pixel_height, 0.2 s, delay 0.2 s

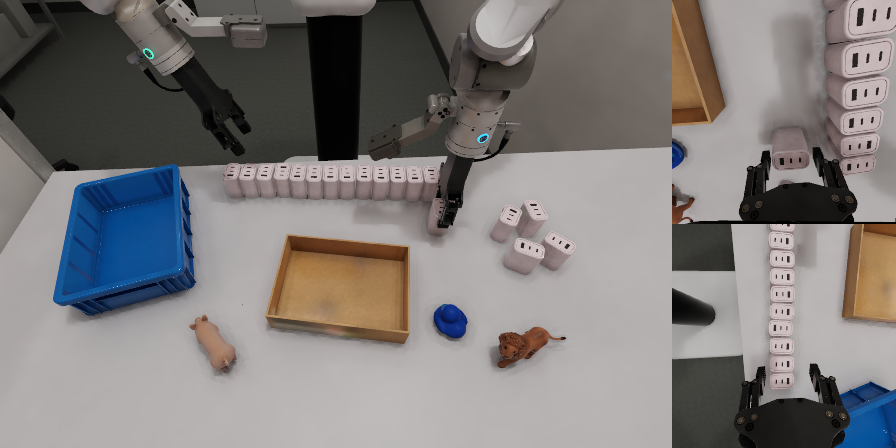R -167 378 479, 43 90 -7, 1 -9 -100, 57. L 175 462 387, 1 100 0, 12 0 99, 55. Camera 510, -1 79 61, 100 2 0

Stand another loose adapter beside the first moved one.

R241137131500500500501 L480196103498473505501
